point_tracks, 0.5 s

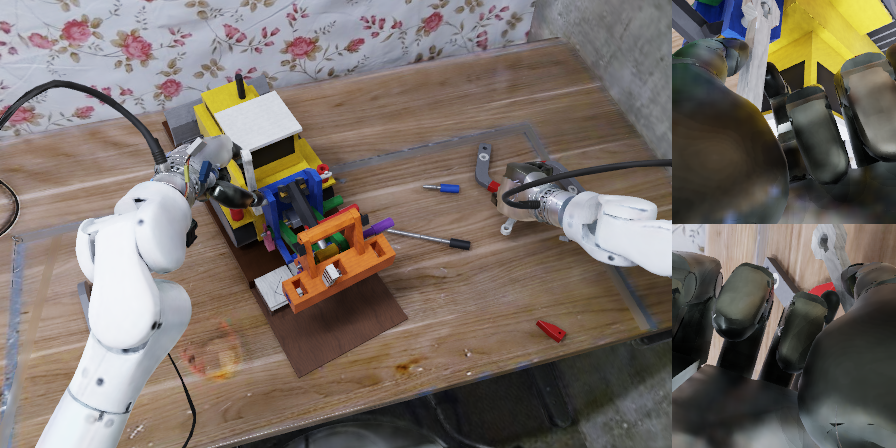R 343 -43 1037, 29 15 95, 81 49 -32, 8, tips 54 -145 237, 54 -163 238, 48 -134 149, 70 -130 139, 78 -143 115. L -116 -51 817, 45 28 85, -48 -73 50, 10, tips -21 146 234, -23 164 234, -7 147 143, 14 148 139, 24 161 123. Camera 893, 0 -56 -83
0: (526.7, 186.5, 0.923)
1: (517.7, 196.7, 1.041)
2: (531.9, 204.1, 1.032)
3: (0.054, -0.145, 0.237)
4: (0.054, -0.163, 0.238)
5: (0.048, -0.134, 0.149)
6: (0.070, -0.130, 0.139)
7: (0.078, -0.143, 0.115)
10: (200.9, 156.3, 0.715)
11: (251.0, 181.3, 0.824)
12: (259.6, 196.0, 0.809)
13: (-0.021, 0.146, 0.234)
14: (-0.023, 0.164, 0.234)
15: (-0.007, 0.147, 0.143)
16: (0.014, 0.148, 0.139)
17: (0.024, 0.161, 0.123)

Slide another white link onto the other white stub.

0: (526.5, 186.5, 0.923)
1: (519.6, 197.8, 1.040)
2: (529.7, 203.0, 1.034)
3: (0.056, -0.152, 0.232)
4: (0.055, -0.158, 0.235)
10: (209.3, 152.9, 0.718)
11: (259.6, 180.8, 0.825)
12: (265.3, 190.5, 0.815)
15: (-0.007, 0.148, 0.143)
